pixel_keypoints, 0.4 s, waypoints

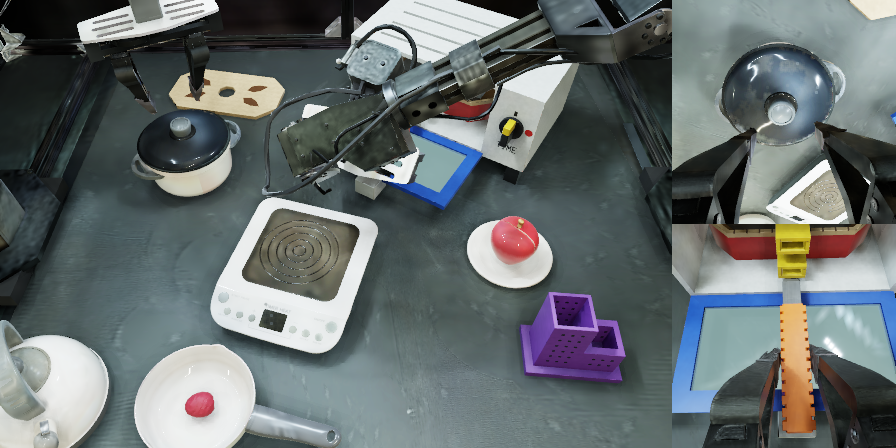R 66 -103 729, 46 -17 87, 84 42 -35, 21. L -199 -153 691, 3 63 77, 92 -33 23, 44. Camera 559, -2 -63 -77

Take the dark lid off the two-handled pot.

R513389507547377501560385511 L316226546369339540316362539
